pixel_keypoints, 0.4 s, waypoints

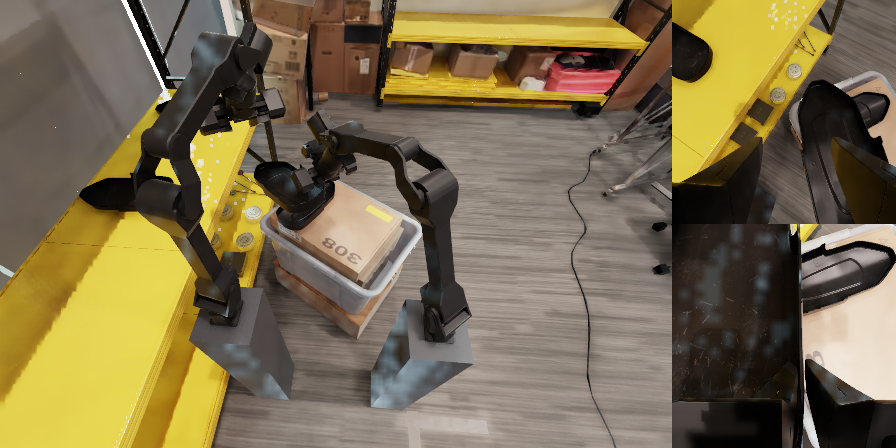R -52 -120 887, -32 30 90, 82 -39 43, 3. L -225 -233 714, -30 13 95, 88 -35 32, 43. Camera 799, 1 -61 -79

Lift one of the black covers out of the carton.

R495410500480440502485438498 L406315500419349502391360499
